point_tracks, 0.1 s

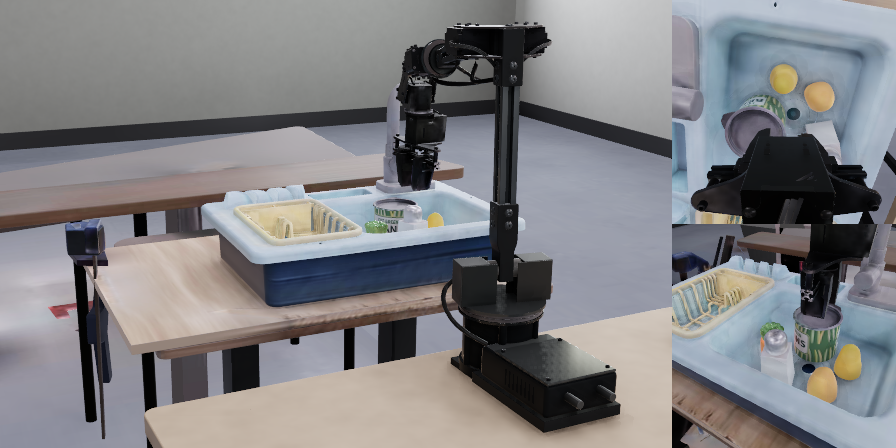R 110 -64 1378, -3 95 30, 52 27 -81, 23. Camera 450, 0 -96 -28
0: (418.1, 94.9, 1.342)
1: (404.8, 175.5, 1.395)
2: (422.5, 182.5, 1.361)

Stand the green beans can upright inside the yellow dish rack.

0: (413.8, 99.0, 1.343)
1: (402.5, 180.2, 1.394)
2: (419.9, 186.5, 1.360)
